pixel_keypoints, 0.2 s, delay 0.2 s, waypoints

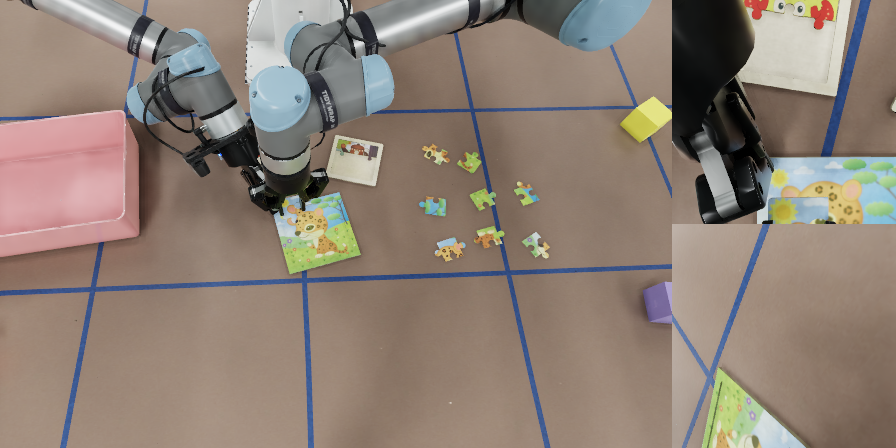R -126 -34 886, 38 79 48, -48 -27 83, 0. L -84 -33 827, -4 41 91, 95 -26 16, 39. Camera 815, 4 -41 -91

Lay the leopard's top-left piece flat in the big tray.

R409398499439476503436473497 L452443557460485546450489554
